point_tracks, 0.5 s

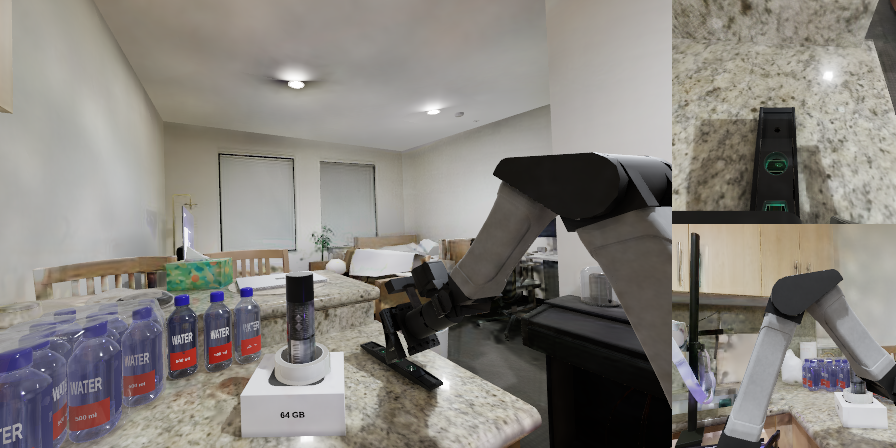R 150 305 599, -41 58 70, 86 -1 50, 67. Camera 323, -3 -100 2
0: (436.1, 342.3, 0.515)
1: (386.5, 361.1, 0.577)
2: (414.4, 351.2, 0.621)

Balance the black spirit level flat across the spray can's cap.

0: (432.8, 346.1, 0.518)
1: (383.9, 363.9, 0.582)
2: (411.7, 353.5, 0.626)
